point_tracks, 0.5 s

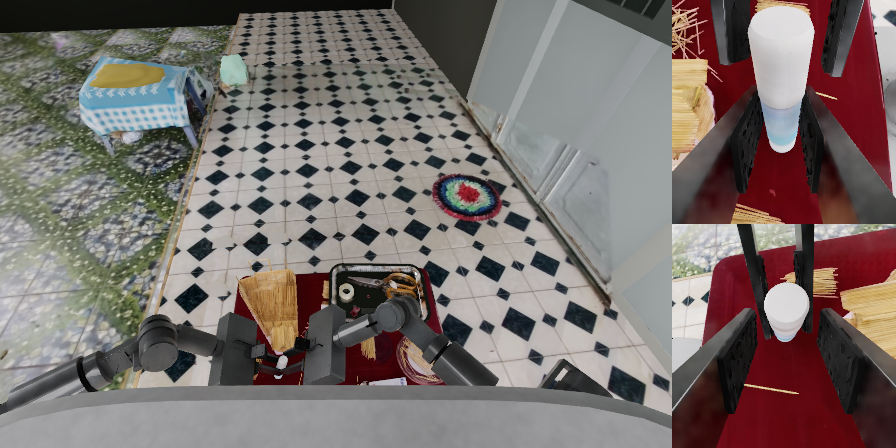R -117 341 790, -72 50 49, 3 -68 74, 35. L -145 360 807, 66 49 57, 11 69 -71, 20. Base. Camera 910, 0 -67 -75
0: (322.2, 346.9, 0.732)
1: (286.9, 373.4, 0.770)
2: (290.0, 351.3, 0.810)
10: (238.8, 354.6, 0.738)
11: (278.3, 374.7, 0.793)
12: (278.6, 358.8, 0.821)
base: (0.000, 0.000, 0.000)

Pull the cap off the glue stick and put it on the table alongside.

0: (321.3, 347.3, 0.732)
1: (286.6, 369.9, 0.778)
2: (288.6, 355.2, 0.804)
10: (238.9, 354.6, 0.738)
11: (278.3, 373.7, 0.795)
12: (278.6, 359.7, 0.819)
